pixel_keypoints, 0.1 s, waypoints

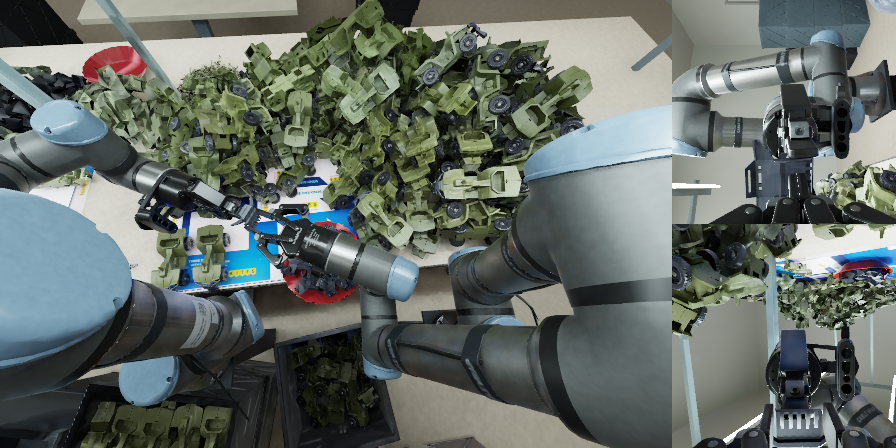R -162 -5 485, -92 -35 17, -39 85 -37, 37. L -188 -20 484, 93 35 -11, -3 37 93, 2. Camera 759, 2 -37 -93

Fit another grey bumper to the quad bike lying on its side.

R474528499424490486418502514 L356456499411492521404478476
